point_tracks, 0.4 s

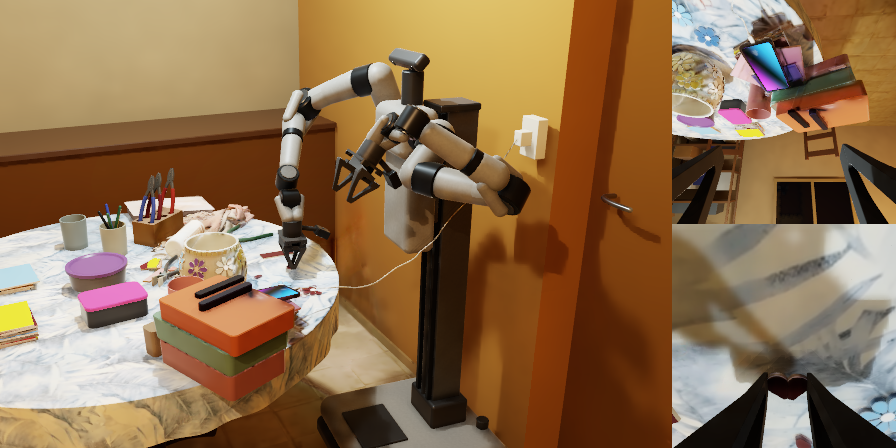R -127 115 2000, -2 94 33, 29 32 -90, 28. L 19 -75 1615, -56 82 9, 36 33 -87, 89. Camera 816, 0 -94 -34
0: (292.2, 224.6, 1.960)
1: (290.3, 260.6, 2.021)
2: (294.3, 266.8, 1.978)
10: (372.9, 149.4, 1.605)
11: (352.9, 199.1, 1.567)
12: (335.9, 185.4, 1.663)

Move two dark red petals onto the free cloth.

0: (292.9, 226.7, 1.964)
1: (291.5, 262.7, 2.023)
2: (295.3, 268.3, 1.984)
10: (373.0, 149.4, 1.605)
11: (352.9, 199.1, 1.567)
12: (335.9, 185.4, 1.663)
